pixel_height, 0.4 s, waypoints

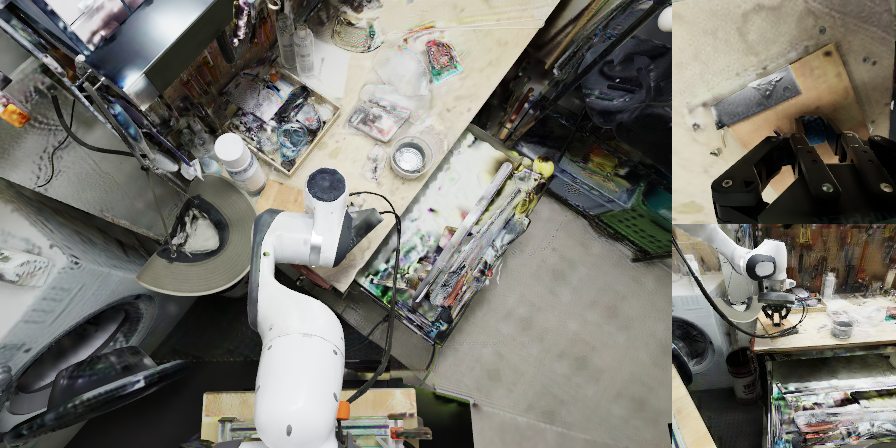R -30 973 218, -4 100 0, -73 -3 -68, 29. Camera 1013, 0 97 23, 100 0 0

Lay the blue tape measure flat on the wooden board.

R326229039500502496471
